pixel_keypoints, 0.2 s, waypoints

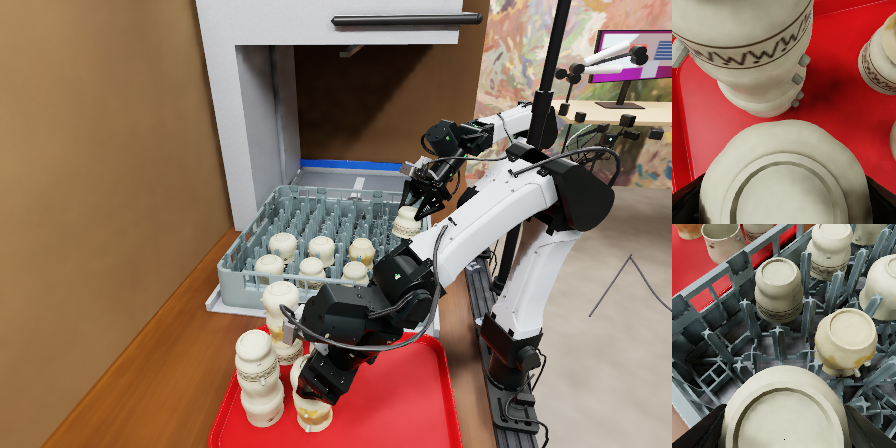R 181 -28 923, -62 78 -8, -55 -37 75, 53. L -37 242 609, -54 60 59, 37 -46 81, 68. Camera 624, -2 -87 -49

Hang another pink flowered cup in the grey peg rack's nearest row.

R603418487578477498569470466 L528650475482681444471714495
